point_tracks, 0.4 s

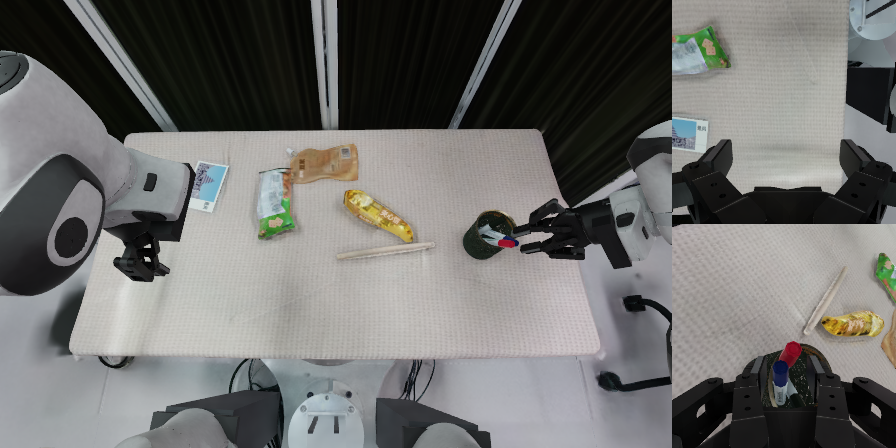R 383 32 729, -67 27 69, -58 -77 -26, 34. L -255 26 551, -1 40 92, -6 92 -39, 85. Camera 831, 0 -38 -93
0: (594.7, 223.3, 0.646)
1: (531.5, 249.7, 0.736)
2: (519.6, 229.6, 0.722)
10: (128.5, 206.9, 0.441)
11: (160.8, 274.8, 0.531)
12: (177.3, 210.3, 0.572)

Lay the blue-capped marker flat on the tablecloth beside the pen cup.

0: (589.8, 223.7, 0.657)
1: (528.7, 249.7, 0.748)
2: (516.6, 229.9, 0.735)
